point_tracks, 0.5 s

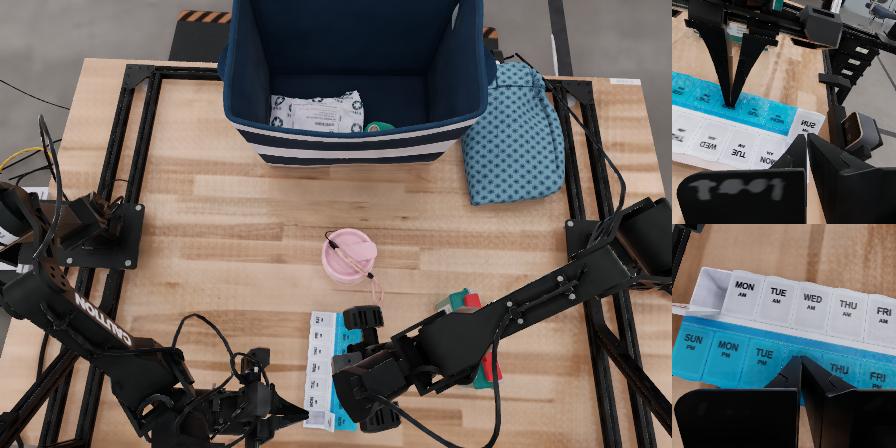R 19 239 712, -50 35 79, -15 -94 32, 0. L -54 287 651, 88 22 42, 8 81 -59, 0. Camera 797, 0 -32 -95
0: (392.0, 362.3, 0.617)
1: (348.8, 375.9, 0.709)
2: (346.9, 363.2, 0.715)
10: (220.9, 412.4, 0.601)
11: (300.4, 422.6, 0.646)
12: (300.0, 408.4, 0.657)

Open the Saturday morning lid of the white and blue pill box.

0: (391.3, 363.0, 0.622)
1: (350.3, 375.4, 0.716)
2: (348.4, 362.8, 0.722)
10: (226.9, 336.5, 0.669)
11: (299.4, 349.3, 0.711)
12: (299.5, 337.1, 0.721)
